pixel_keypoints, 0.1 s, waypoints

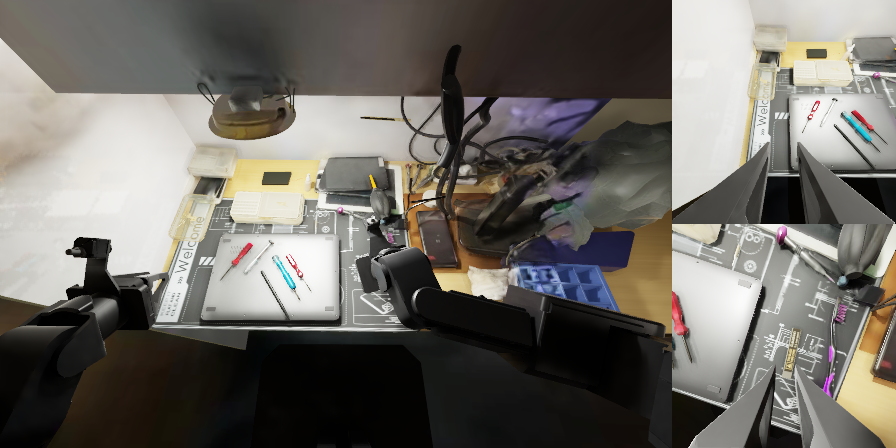R 80 94 550, -13 14 98, 95 -26 17, 22. L -312 93 432, 0 -27 96, 100 1 0, 30. Base. Camera 594, 1 -50 -87

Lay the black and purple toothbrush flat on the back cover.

R583571494548572496569563496 L252650498335582499303581498 B500500500
